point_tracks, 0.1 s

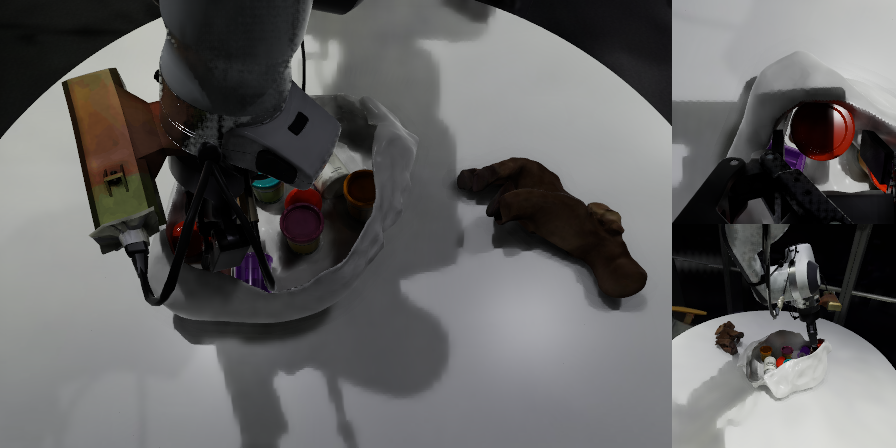R -135 12 515, -28 54 79, -39 -82 42, 57. Camera 563, 0 -46 -89
0: (214.9, 160.0, 0.420)
1: (214.6, 267.6, 0.499)
2: (193.6, 205.4, 0.531)

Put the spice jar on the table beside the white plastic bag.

0: (216.6, 158.1, 0.419)
1: (216.4, 266.0, 0.498)
2: (195.3, 203.7, 0.530)
